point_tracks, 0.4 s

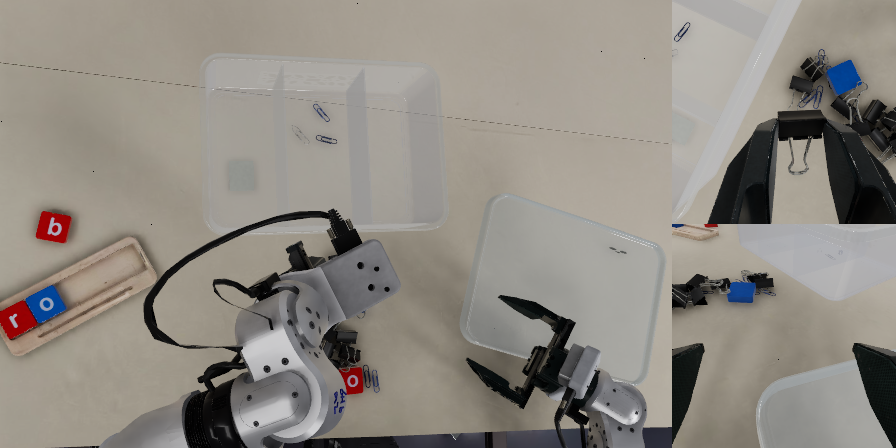R 185 129 703, -86 -51 4, 51 -83 22, 82. L -11 54 590, 23 -18 96, 44 89 6, 24. Camera 700, 25 -11 -96
0: (579.8, 385.1, 0.698)
1: (472.0, 370.2, 0.692)
2: (510.6, 295.5, 0.714)
10: (288.0, 318.3, 0.475)
11: (335.2, 298.0, 0.591)
12: (315.5, 258.6, 0.588)

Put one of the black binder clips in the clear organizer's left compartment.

10: (228.9, 305.4, 0.448)
11: (273.5, 232.7, 0.554)
12: (254.7, 222.3, 0.550)
